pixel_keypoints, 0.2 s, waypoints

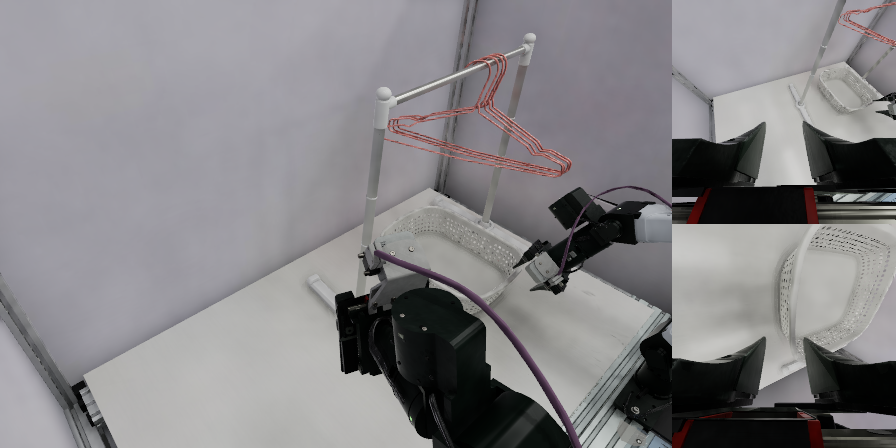R 428 121 1026, -60 57 56, -56 -80 22, 56. L 36 115 571, -31 -41 86, 95 -21 24, 56. Camera 829, 0 -79 -61

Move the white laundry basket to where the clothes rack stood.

R735531496699595496675551496 L575737477560617479500641474
